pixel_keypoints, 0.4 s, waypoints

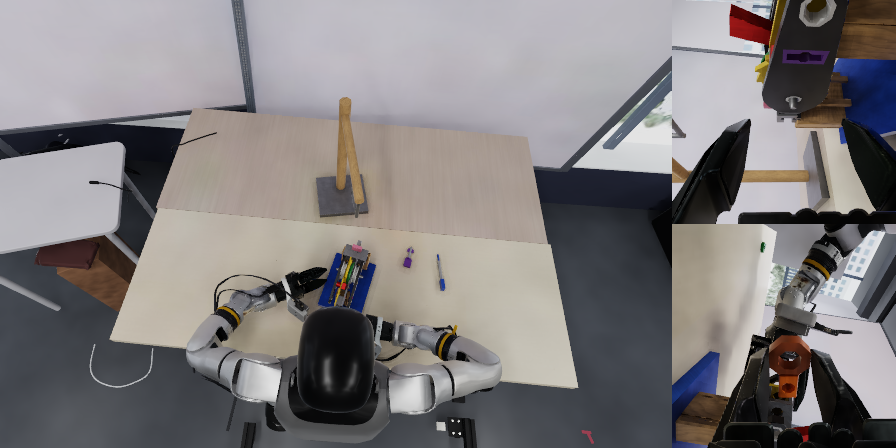R 7 242 962, -98 -16 11, -6 -29 -95, 28. L -35 136 1017, 92 -32 22, -2 52 85, 63. Camera 1041, 2 -49 -87

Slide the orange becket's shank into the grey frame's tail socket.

R550663501501651492501649504 L443602499487586496487569503
